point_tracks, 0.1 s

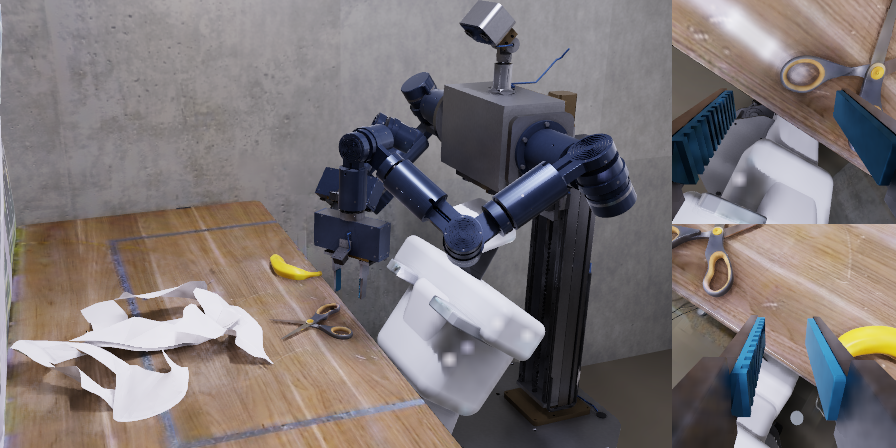R -15 23 1946, -39 89 -21, -79 -21 58, 23. L 29 136 1687, -2 94 33, -82 -20 53, 56. Camera 825, 0 -94 -34
0: (349.3, 189.7, 1.972)
1: (336.9, 235.3, 1.934)
2: (323.1, 231.5, 1.959)
10: (351.5, 235.1, 1.647)
11: (335.1, 284.2, 1.707)
12: (365.1, 293.1, 1.667)

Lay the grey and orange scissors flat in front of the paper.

done
